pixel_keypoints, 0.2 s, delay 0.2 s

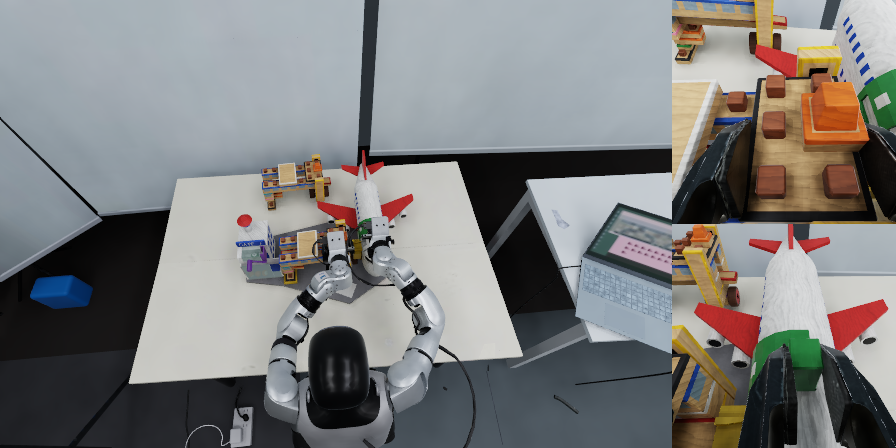R 121 4 1101, -7 -59 80, 100 -8 3, 18. L 4 52 1101, -5 -54 84, 99 -12 -2, 63. Camera 1153, -2 -52 -85

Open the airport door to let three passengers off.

R545539500534503500542501500 L505566514514531517492534515
